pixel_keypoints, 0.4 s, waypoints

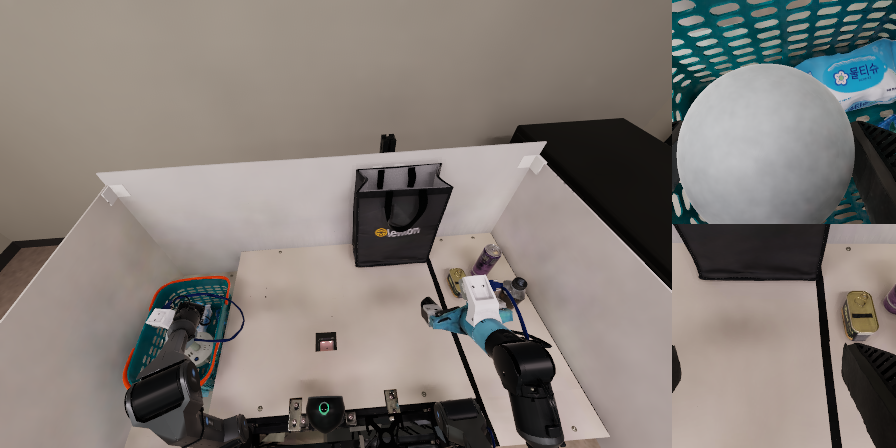R 276 185 650, -3 -11 99, 99 -10 2, 92. L -497 361 875, -48 52 71, 18 -73 66, 88. Camera 931, -3 -67 -74

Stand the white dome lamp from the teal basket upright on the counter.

L338605391345599399328628433
